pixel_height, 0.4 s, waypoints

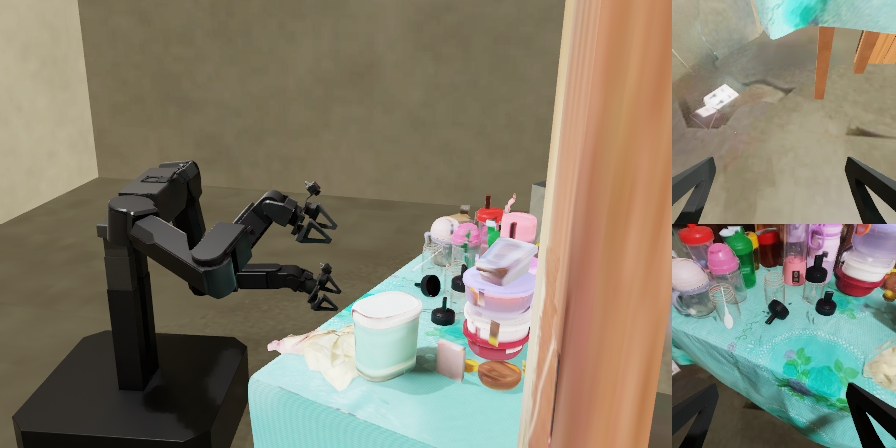R -16 661 1750, 90 42 -13, -14 0 -99, 99. L 1 1076 2197, 87 50 -2, -10 15 -98, 99. Base. Camera 832, 0 34 94, 100 0 0

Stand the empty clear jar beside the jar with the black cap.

B520498511
